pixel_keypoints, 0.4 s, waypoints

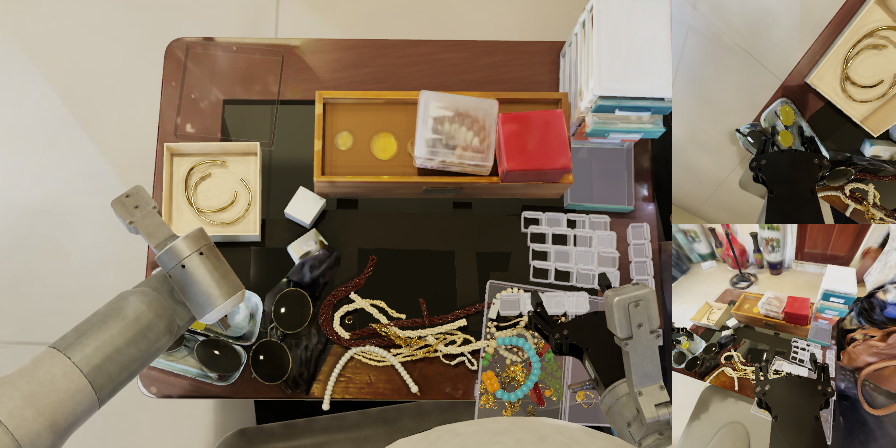R 257 78 1082, -22 -66 72, 97 -25 7, 69. L -187 99 1253, -20 18 96, 79 -55 27, 39. Camera 1272, 0 -23 -97

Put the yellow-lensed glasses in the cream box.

L360601506365606503341629508
